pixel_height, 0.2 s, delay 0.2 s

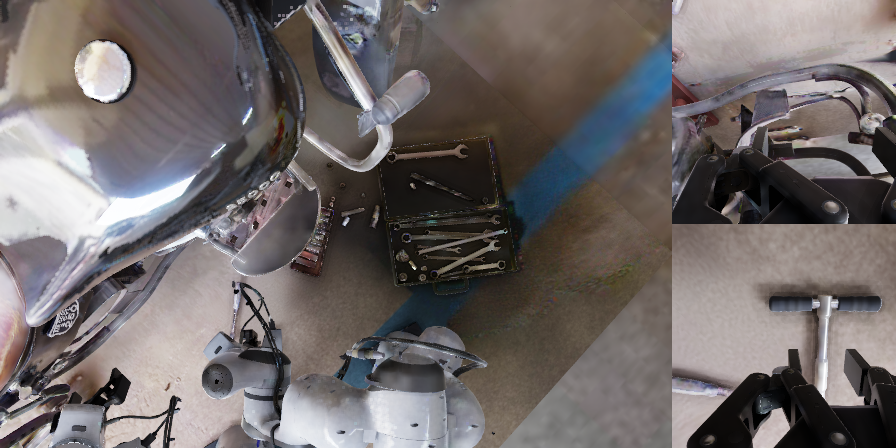R -193 1342 -218, 9 100 0, 6 0 -100, 44. L -473 1031 -230, -24 88 40, -86 0 -51, 89. Camera 1399, 1 100 10, 100 -1 0

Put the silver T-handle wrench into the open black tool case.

R252357046500499500501
